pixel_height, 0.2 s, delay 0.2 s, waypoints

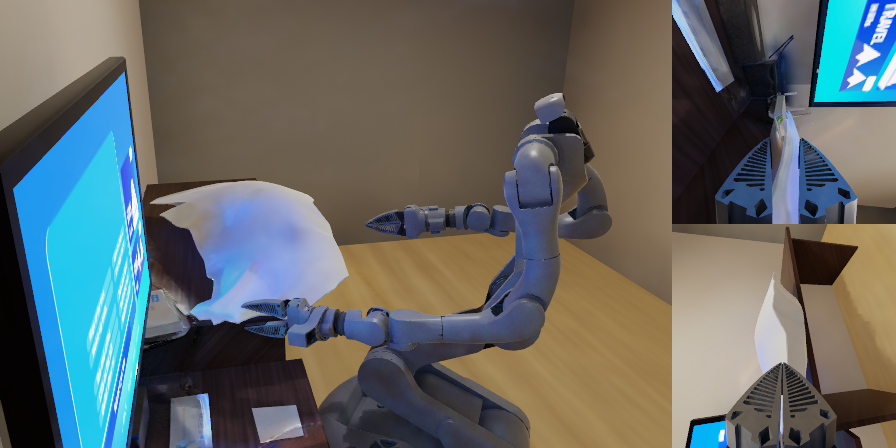R 107 640 1754, -97 15 21, 14 99 -5, 0. L -222 738 1337, -94 9 32, -9 -100 3, 50. Base. Camera 792, 0 34 94, 100 0 0

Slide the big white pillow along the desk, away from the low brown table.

R370224151499500500500 L250312054500500501498 B500500500
